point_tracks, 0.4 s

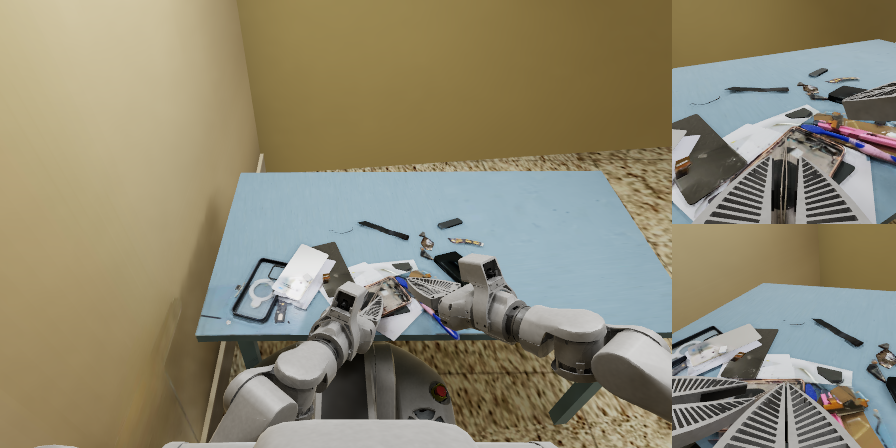R 155 121 884, -54 -13 83, 82 -28 49, 0. L 74 158 914, 39 -21 90, 89 32 -32, 22. Camera 795, 0 -70 -71
0: (458.2, 300.1, 0.784)
1: (408.9, 285.6, 0.879)
2: (416.1, 282.1, 0.888)
10: (350.6, 322.4, 0.807)
11: (380.6, 302.9, 0.908)
12: (362.2, 295.3, 0.921)

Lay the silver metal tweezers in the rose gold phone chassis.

0: (458.2, 300.2, 0.784)
1: (408.8, 285.6, 0.879)
2: (416.1, 282.1, 0.888)
10: (349.1, 320.5, 0.761)
11: (378.4, 295.2, 0.863)
12: (358.6, 288.5, 0.874)
